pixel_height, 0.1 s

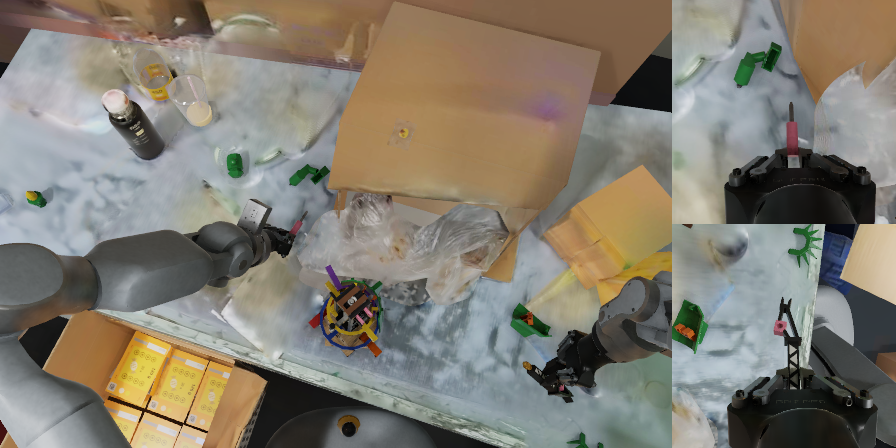R 366 960 62, -25 94 -25, -22 -30 -93, 14. L -99 1102 378, 31 86 40, 86 -8 -51, 14. Camera 1158, 0 94 34, 100 0 0

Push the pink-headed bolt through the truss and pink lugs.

R534374213503492509486 L285247066494501490486
